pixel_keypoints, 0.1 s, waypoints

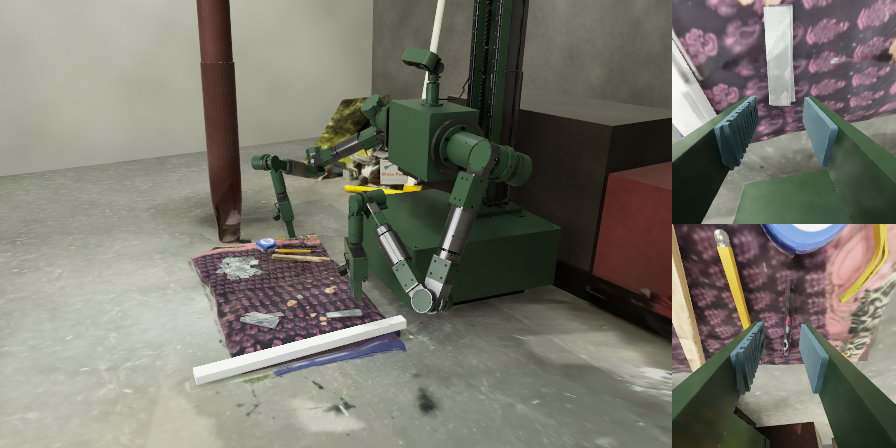R -169 33 2243, 20 91 38, -19 -34 92, 32. L 59 204 1747, 2 92 38, -15 -38 91, 40. Camera 861, 0 -94 -34

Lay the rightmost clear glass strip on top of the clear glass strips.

R448470500457517502455510498 L520547499518593502522610497
